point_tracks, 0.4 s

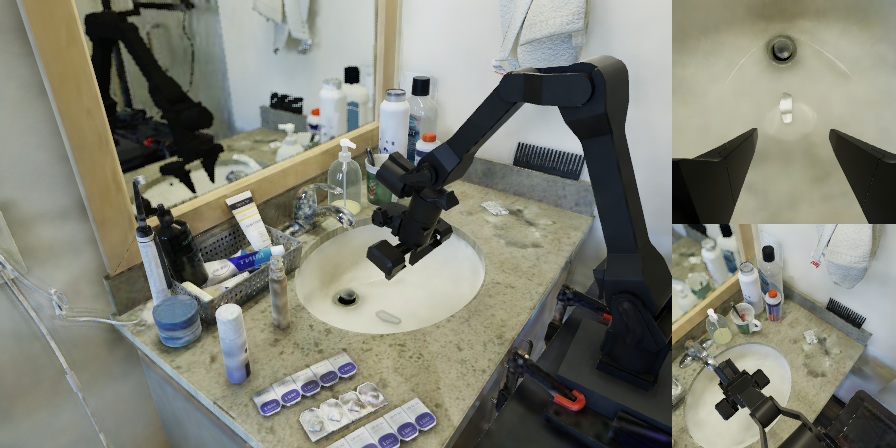R 129 86 888, -17 73 66, 73 -35 58, 67. Camera 524, -1 -86 -51
0: (419.5, 223.4, 0.809)
1: (386.7, 277.2, 0.863)
2: (415.3, 259.1, 0.913)

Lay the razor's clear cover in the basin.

0: (435.7, 187.8, 0.756)
1: (396.5, 249.6, 0.805)
2: (432.5, 228.2, 0.866)
